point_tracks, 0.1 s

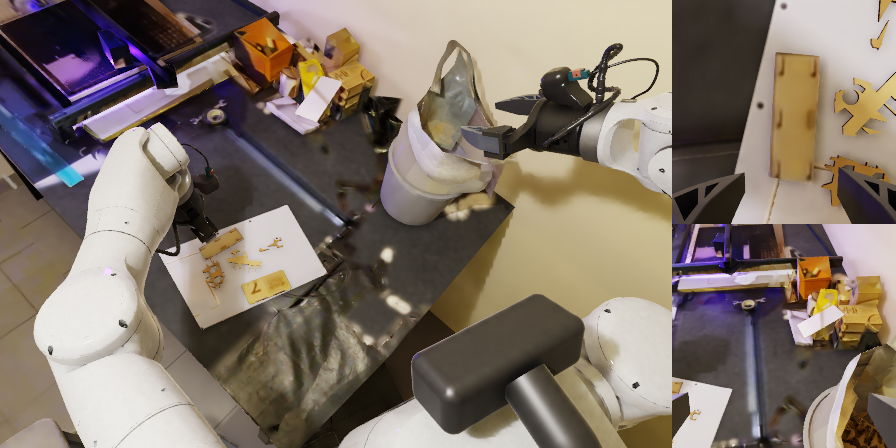R 229 -156 692, -63 -28 72, 73 -52 44, 89. L -279 14 940, 6 44 89, 68 64 -36, 57. Camera 940, 17 -49 -86
0: (563.9, 132.6, 0.605)
1: (464.1, 137.2, 0.667)
2: (505.9, 107.6, 0.716)
10: (181.3, 202.6, 0.833)
11: (213.0, 242.6, 0.926)
12: (191.7, 218.9, 0.954)

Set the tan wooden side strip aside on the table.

10: (205.5, 210.8, 0.871)
11: (227.5, 248.4, 0.968)
12: (208.1, 223.3, 0.991)
